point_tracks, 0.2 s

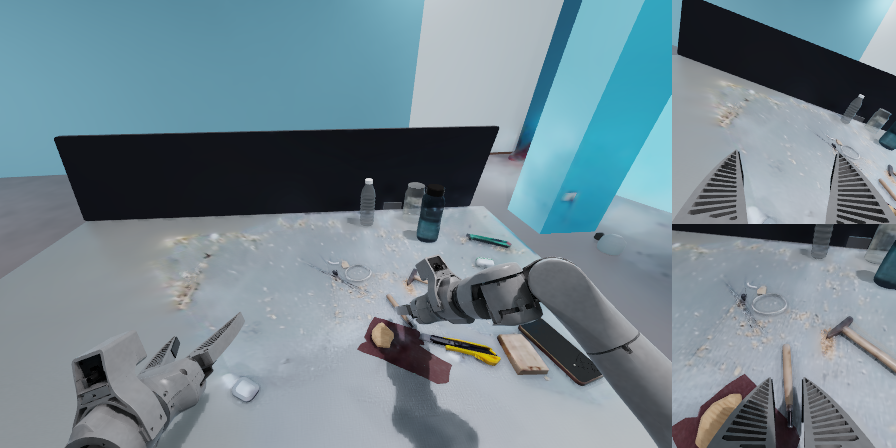R 187 222 720, -21 35 91, 94 -19 29, 36. L -235 196 495, -1 -16 99, 93 -36 -5, 119. Base. Camera 607, -1 -86 -51
0: (430.2, 303.8, 0.611)
1: (397.0, 310.7, 0.712)
2: (415.3, 304.9, 0.728)
10: (167.8, 378.7, 0.376)
11: (242.2, 318.4, 0.492)
12: (172.8, 344.0, 0.498)
base: (0.000, 0.000, 0.000)

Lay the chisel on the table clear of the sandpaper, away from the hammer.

0: (427.9, 303.6, 0.615)
1: (394.8, 311.1, 0.715)
2: (413.3, 305.1, 0.732)
10: (167.8, 378.8, 0.376)
11: (242.1, 318.5, 0.492)
12: (172.9, 344.1, 0.498)
